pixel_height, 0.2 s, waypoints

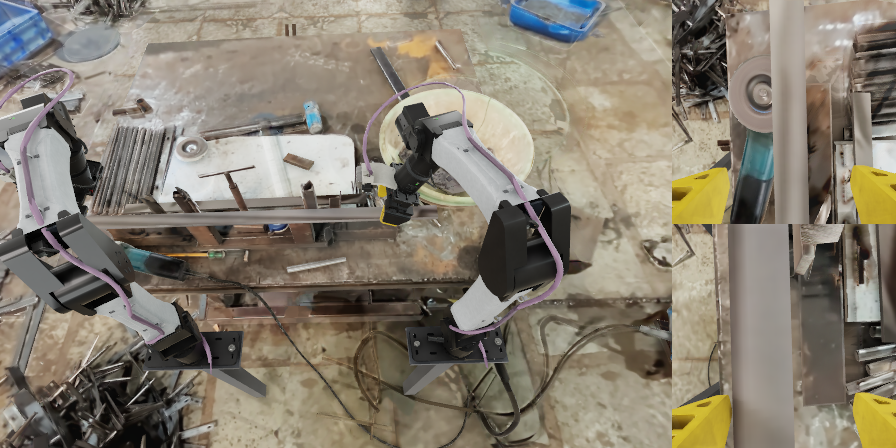R 89 671 453, -43 90 -2, 0 2 100, 63. L -541 609 428, -41 91 3, 0 -3 100, 64. Camera 849, -2 85 52, 100 3 0

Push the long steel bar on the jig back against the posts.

R388199225500499500501 L081203241501500500501
